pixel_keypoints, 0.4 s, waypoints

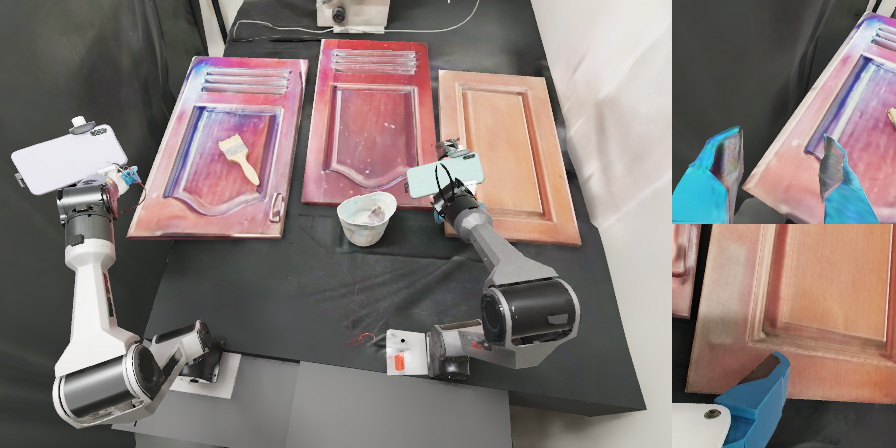R 310 -22 951, 39 2 92, 91 -20 -37, 85. L -478 -105 833, -36 -29 89, 88 -43 22, 58. Camera 883, -1 -48 -88

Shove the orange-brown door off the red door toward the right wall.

R618490522604498517643486521 L273445500300417501262440499
